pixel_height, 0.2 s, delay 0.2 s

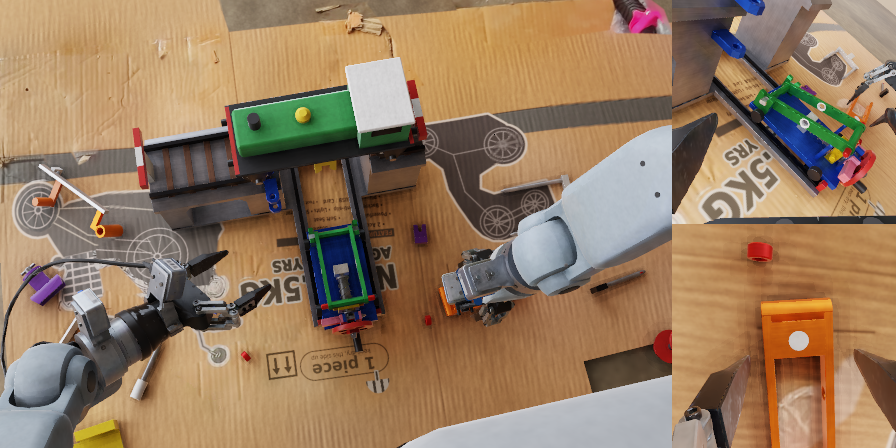R 203 1193 223, -19 98 2, -27 -7 96, 68. L -121 1060 234, 75 35 56, 65 -49 -58, 101. Camera 1206, 0 96 27, 100 0 0

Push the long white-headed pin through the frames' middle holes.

R465295003499500500501 L249268146500500500500
